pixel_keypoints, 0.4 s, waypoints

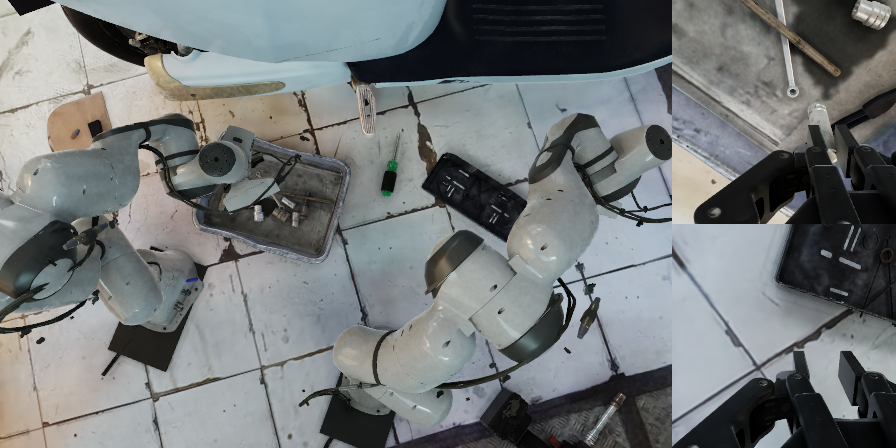R 537 -108 1217, -15 12 98, -95 -30 -11, 30. L -247 -146 1301, -4 -6 100, -90 43 -1, 16. Camera 1338, -3 -14 -99

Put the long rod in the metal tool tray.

R744420500723440500703430500 L401420513403428511410422512
